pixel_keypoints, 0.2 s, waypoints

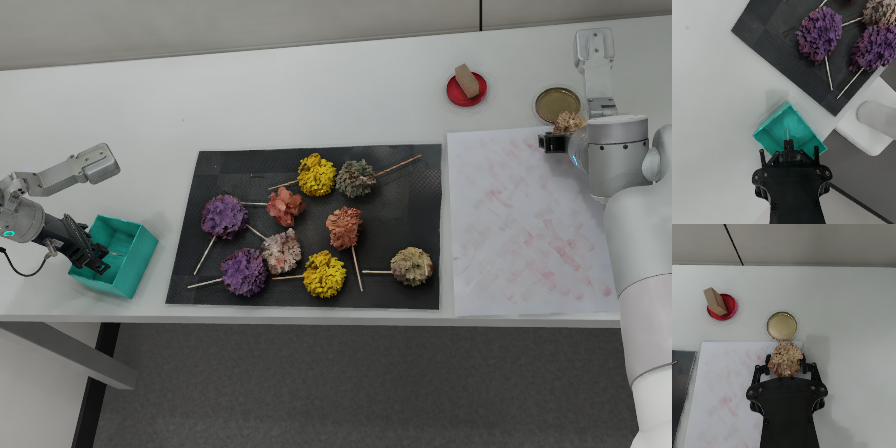R 338 -126 924, 16 -23 96, 98 -9 -18, 51. L -356 41 967, 36 32 88, 56 68 -47, 1. Camera 853, -19 -44 -88

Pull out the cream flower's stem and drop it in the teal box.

R753384499701375501766364498 L204504500272558493259525506
